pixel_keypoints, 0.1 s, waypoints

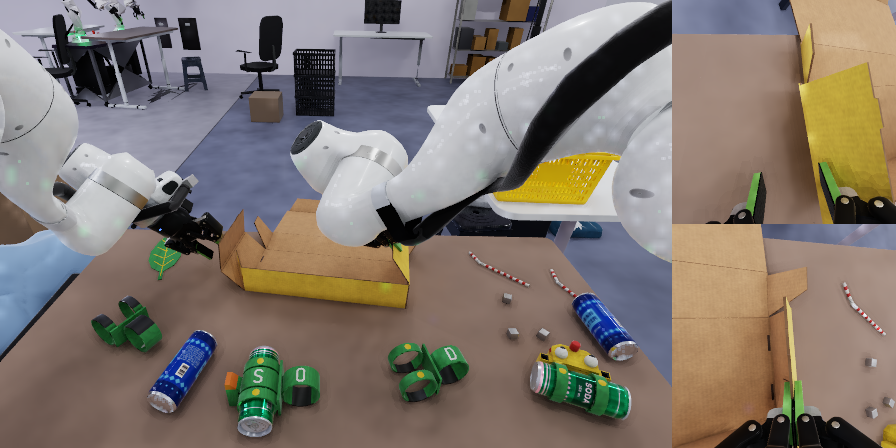R 130 47 814, 52 51 68, 85 -35 -39, 4. L -282 60 893, 57 52 63, 82 -41 -41, 55. Camera 595, 1 -84 -54

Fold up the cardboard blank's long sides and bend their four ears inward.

R531496506553541503560537506 L358492479412523480388542484
